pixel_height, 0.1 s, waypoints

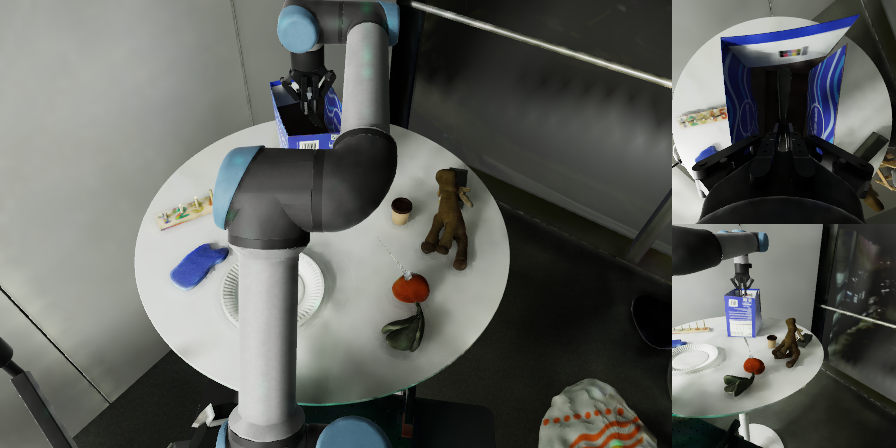R -64 643 956, -1 100 -1, 96 1 28, 13. Camera 870, 0 75 67, 100 0 0

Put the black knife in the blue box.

R310114202501499500487
